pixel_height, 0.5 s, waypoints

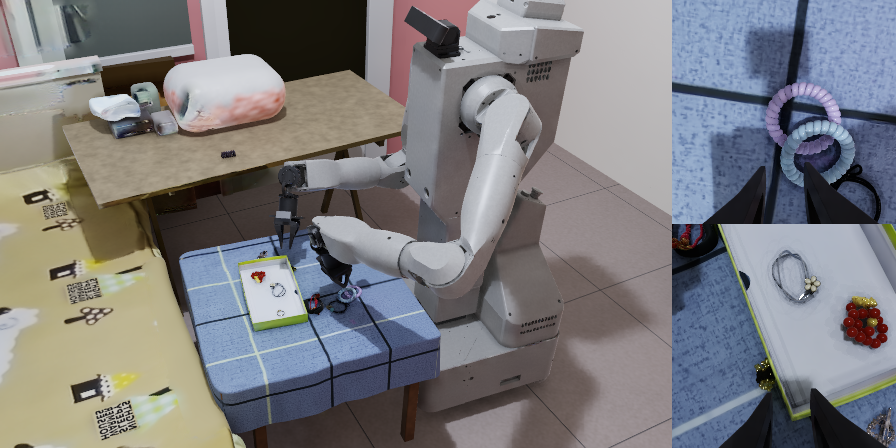R -153 1214 1660, -6 83 -56, -100 -1 9, 23. L 16 1255 1532, 26 96 14, 49 0 -87, 24. Camera 1299, 0 56 83, 100 0 0

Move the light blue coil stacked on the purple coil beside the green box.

R286245085500500500501 L343288024500499500500
